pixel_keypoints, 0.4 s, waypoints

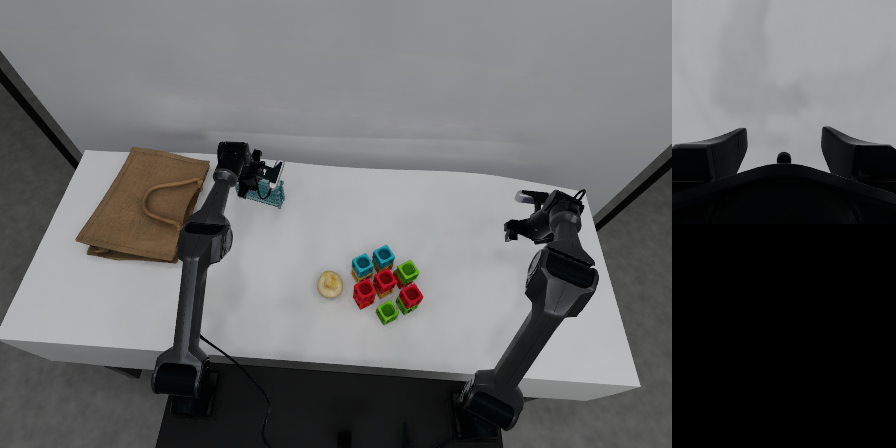R 505 38 1113, 1 35 94, -99 -11 5, 69. L -238 -126 1239, 7 22 97, 29 -94 19, 27. Camera 1101, 2 -50 -86

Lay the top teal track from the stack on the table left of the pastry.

R708495496705523497669516497 L410418500424430500420447501
